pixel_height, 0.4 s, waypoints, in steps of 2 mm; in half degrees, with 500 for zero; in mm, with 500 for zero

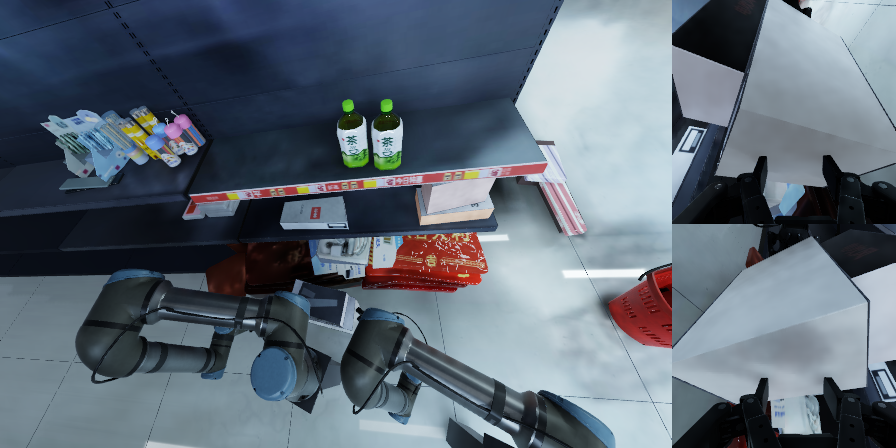R -110 1080 206, -69 24 69, 4 -93 37, 61. L -416 1081 264, 88 29 38, -11 90 -43, 60. Camera 1493, -16 84 52, 98 19 0

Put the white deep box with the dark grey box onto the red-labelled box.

R356312217500499501499 L292301215500501498499
